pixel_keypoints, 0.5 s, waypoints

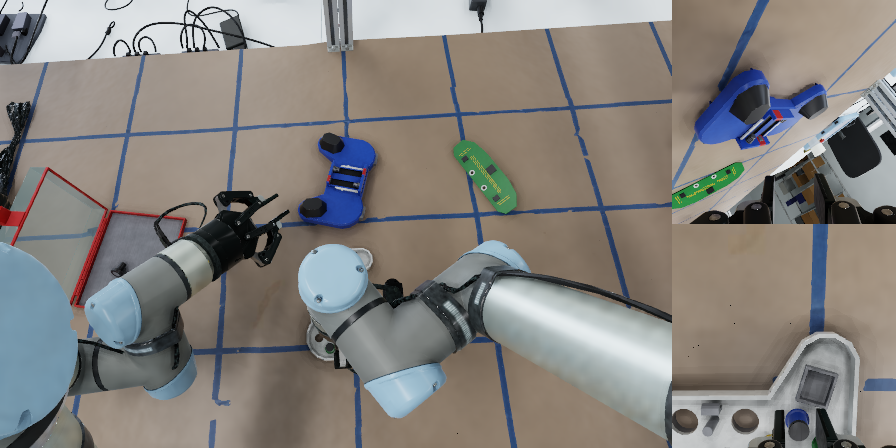R 13 187 783, 6 42 91, 4 91 -42, 24. L -101 -28 779, 57 -47 67, -54 -83 -12, 29. Camera 823, -6 -41 -91

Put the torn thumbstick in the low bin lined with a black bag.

R503631465506640469507675472 L389527499434459500448492499
